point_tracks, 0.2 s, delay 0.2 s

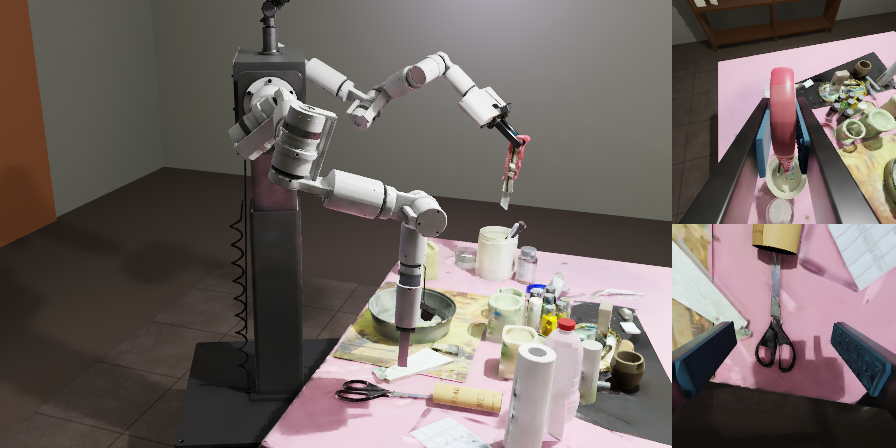R 140 260 1576, -5 94 35, -13 34 -93, 78. L 498 -222 2078, 64 74 -21, -57 28 -77, 14. Base. Camera 905, 0 -94 -34
0: (408.3, 297.4, 1.534)
1: (404.6, 338.4, 1.621)
2: (402.5, 361.9, 1.530)
10: (488.6, 111.4, 2.103)
11: (516.3, 143.7, 2.064)
12: (521.2, 141.2, 2.091)
base: (0.000, 0.000, 0.000)

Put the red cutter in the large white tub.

0: (408.3, 297.4, 1.534)
1: (404.6, 338.4, 1.621)
2: (402.5, 361.8, 1.530)
10: (486.6, 136.1, 2.137)
11: (515.1, 167.6, 2.104)
12: (517.9, 166.0, 2.119)
